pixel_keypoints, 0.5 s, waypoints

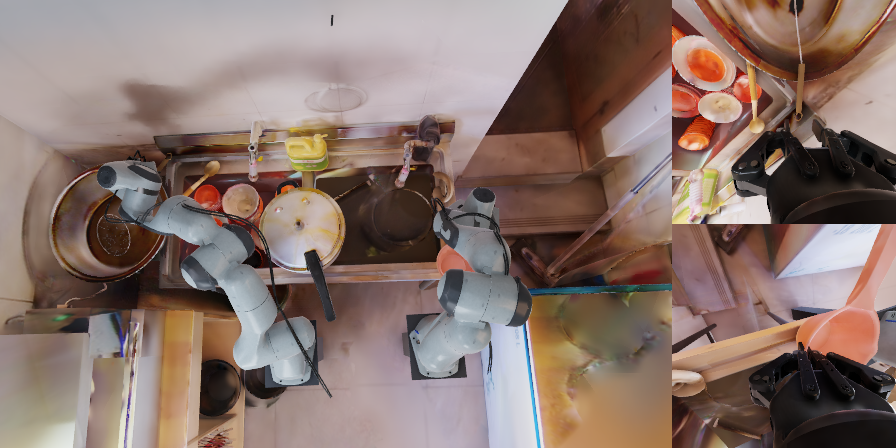R 462 86 1727, 0 52 85, -17 84 -51, 5. L -691 -204 1733, 1 -18 98, -76 -64 -11, 44. Camera 1794, -6 -24 -97

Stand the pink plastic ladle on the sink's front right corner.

R630510500622524505622544494 L304423499310410499326428500
